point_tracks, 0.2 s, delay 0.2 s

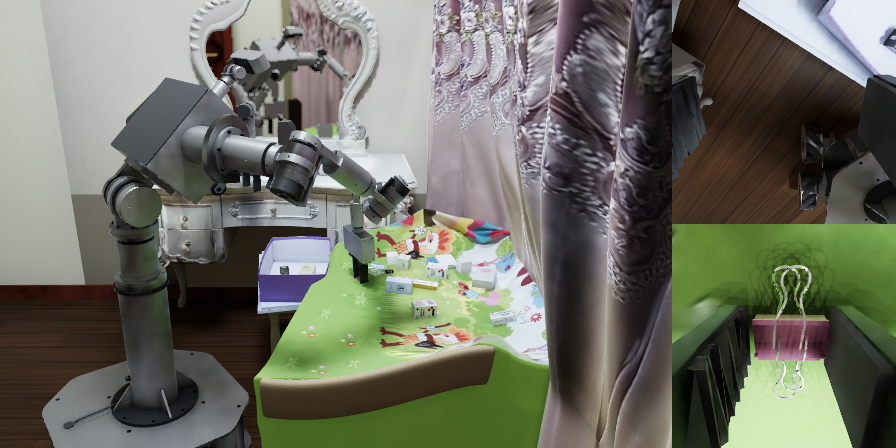R 82 172 1954, 7 92 37, 40 32 -86, 34. L -323 -148 2269, -1 94 34, 60 27 -75, 72. Camera 852, 0 -94 -34
0: (358.8, 243.0, 1.909)
1: (357.4, 273.0, 1.977)
2: (364.6, 279.4, 1.931)
10: (250.5, 154.9, 2.229)
11: (257.8, 188.3, 2.235)
12: (245.8, 182.9, 2.303)

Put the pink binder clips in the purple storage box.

0: (358.8, 243.0, 1.909)
1: (357.9, 273.4, 1.974)
2: (364.0, 279.0, 1.934)
10: (251.1, 155.0, 2.227)
11: (258.3, 188.4, 2.233)
12: (246.4, 183.0, 2.302)
